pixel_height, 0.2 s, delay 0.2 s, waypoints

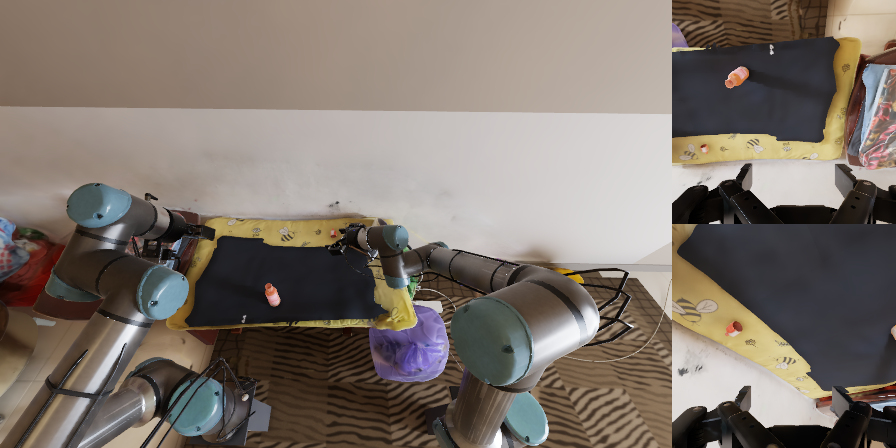R -8 791 581, -62 64 45, -57 2 -82, 87. L -393 576 432, 1 89 46, -100 -1 4, 87. Camera 1049, 0 77 64, 100 0 0

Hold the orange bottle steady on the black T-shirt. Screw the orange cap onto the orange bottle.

R302270198502485505500
